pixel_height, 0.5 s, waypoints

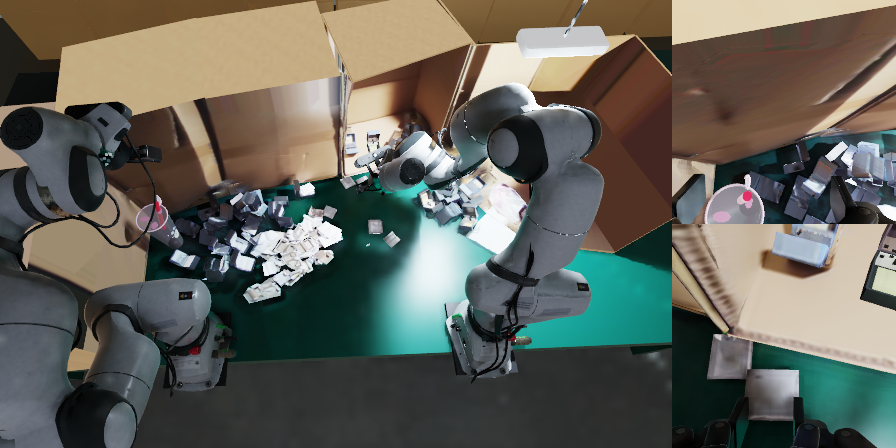R 92 1123 705, -28 86 44, 87 3 49, 36. L -488 762 550, 0 88 47, 100 -4 7, 89. Camera 1156, -1 90 44, 100 1 0

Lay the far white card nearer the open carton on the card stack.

R374210059503546498486 L141161394500500500501
